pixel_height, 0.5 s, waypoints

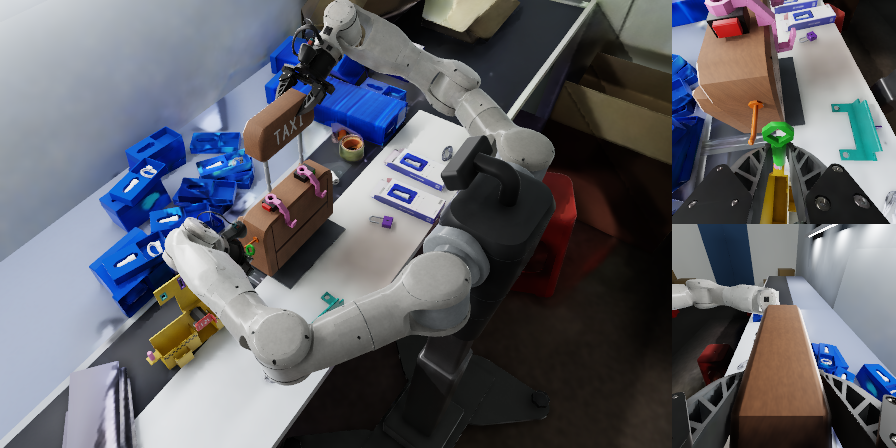R -112 754 980, -53 44 -73, -81 0 59, 60. L -227 1033 749, 31 83 47, 75 9 -66, 13. Camera 1227, 0 77 64, 100 0 0

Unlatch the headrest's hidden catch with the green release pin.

R289110473500501500459 L232261187493490492487
